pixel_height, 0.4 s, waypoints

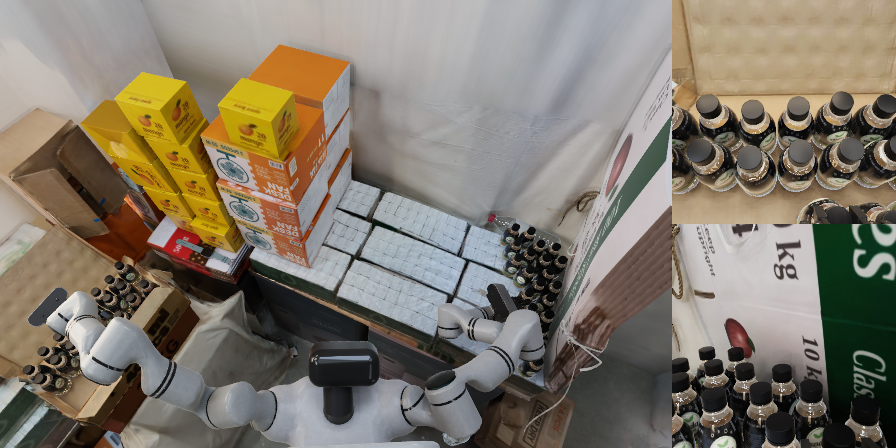R 565 1210 452, 89 38 26, 28 0 -96, 46. L -690 1111 369, -34 91 22, 48 -3 88, 24. Camera 1303, -2 84 54, 100 2 0

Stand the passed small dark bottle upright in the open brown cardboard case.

R529310087500500501454 L103331175500499500522
